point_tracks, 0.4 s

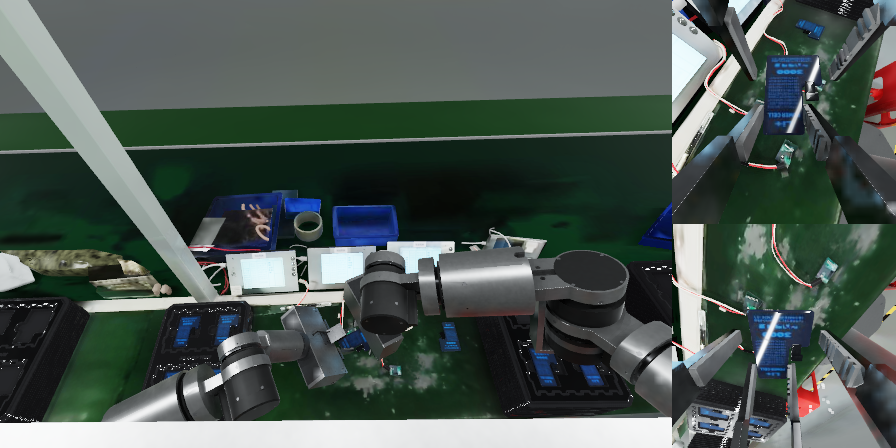R 63 253 715, -4 64 76, 44 70 -56, 67. L 21 264 712, 58 26 77, 44 70 -56, 32. Base. Camera 848, -1 -63 -78
0: (370.9, 314.3, 0.623)
1: (354.8, 320.4, 0.739)
2: (374.0, 355.4, 0.690)
10: (310.9, 344.5, 0.619)
11: (350.9, 353.7, 0.697)
12: (340.1, 332.3, 0.726)
base: (0.000, 0.000, 0.000)

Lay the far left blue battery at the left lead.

0: (376.5, 307.0, 0.612)
1: (359.4, 314.5, 0.728)
2: (379.0, 349.2, 0.680)
10: (310.9, 344.4, 0.619)
11: (349.0, 350.0, 0.702)
12: (341.8, 335.6, 0.722)
